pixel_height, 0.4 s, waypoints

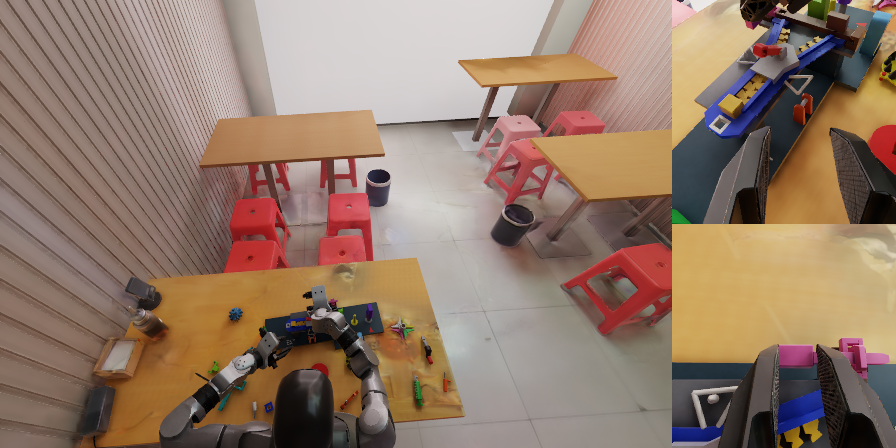R -84 988 499, -5 68 73, 99 -7 14, 19. L -190 954 340, 64 49 59, 65 6 -76, 32. Camera 1085, -2 74 67, 100 3 0

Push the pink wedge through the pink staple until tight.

R322303095500501503487 L288343131500500500499
